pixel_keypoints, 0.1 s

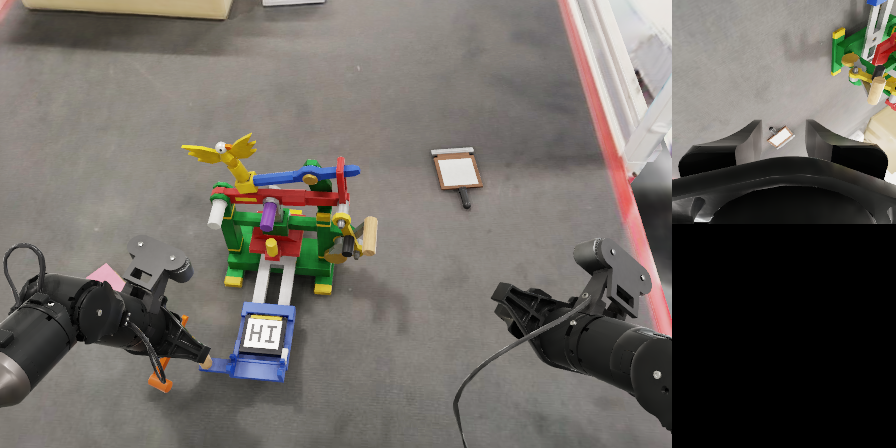R 211 107 634, -31 -1 95, -82 -51 -27, 36. L -213 144 722, 17 30 94, -90 -34 27, 7. Camera 795, 0 -56 -83

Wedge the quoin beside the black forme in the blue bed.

R745669511677661505644616499 L291651456343649464357655466
